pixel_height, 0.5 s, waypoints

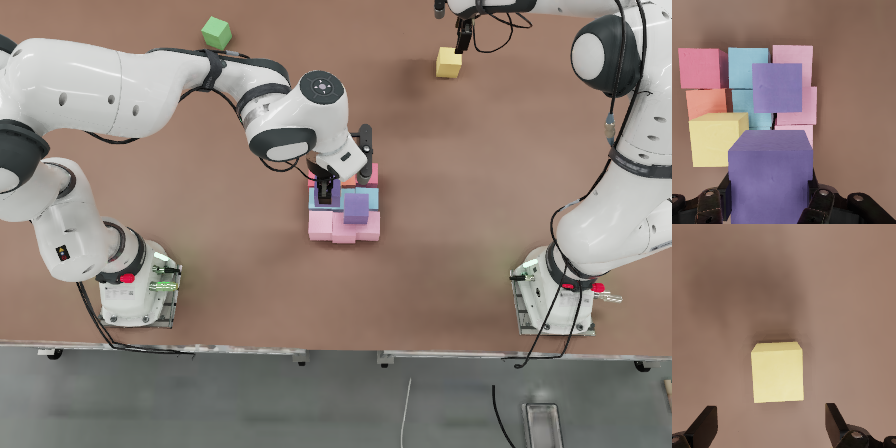R 338 1025 940, 2 100 2, 11 -3 99, 86. L -31 951 449, -1 100 -3, -2 -3 -100, 54. Camera 1156, -1 94 35, 100 1 0

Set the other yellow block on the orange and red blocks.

R454048095497498502501 L327192181503498498487
